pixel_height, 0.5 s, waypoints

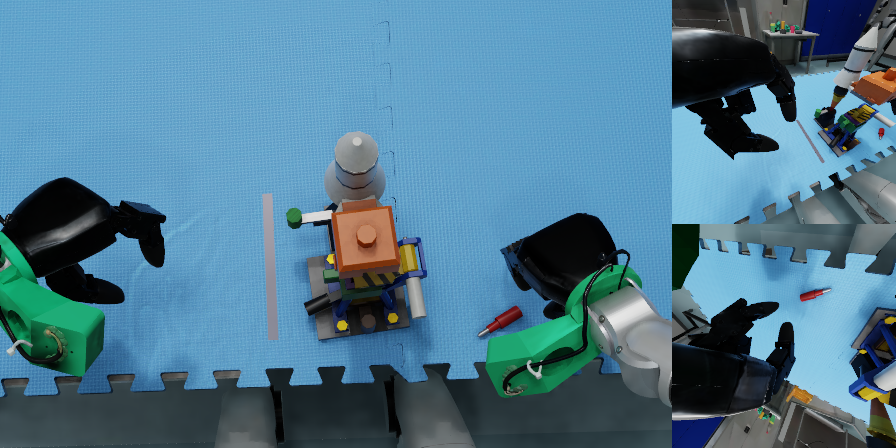R 211 944 211, 6 100 -7, -63 9 77, 24, tips -2 67 134, -3 98 132, -43 38 56. L -188 850 208, 33 93 -14, -73 16 -67, 35, tips 10 -65 134, 8 -105 135, -37 -38 67. Camera 1040, 0 96 29, 100 0 0

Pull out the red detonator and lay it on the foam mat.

R567266177492477543508t500501500i500499500m500500500 L134275191500500500506t500500500i500500500m500500500
